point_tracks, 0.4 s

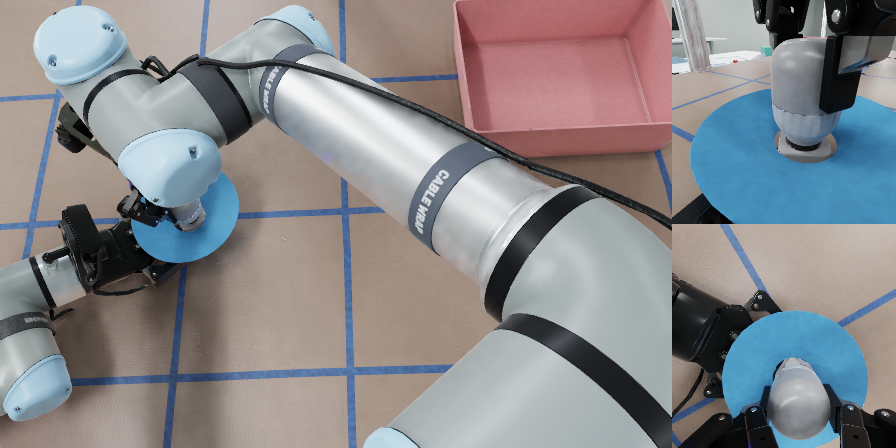R -215 -32 793, 5 41 91, 47 -82 34, 50. L -210 -2 860, 84 -37 40, 52 77 -37, 42. Camera 798, -4 -40 -91
0: (149.1, 155.6, 0.683)
1: (164.4, 221.5, 0.781)
2: (193.0, 180.6, 0.805)
10: (114.2, 253.8, 0.812)
11: (203.4, 238.8, 0.849)
12: (185.6, 206.5, 0.872)

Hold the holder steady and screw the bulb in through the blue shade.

0: (146.1, 149.5, 0.672)
1: (156.5, 225.2, 0.765)
2: (196.2, 168.6, 0.797)
10: (104.2, 256.9, 0.807)
11: (197.3, 247.3, 0.841)
12: (174.0, 204.3, 0.871)
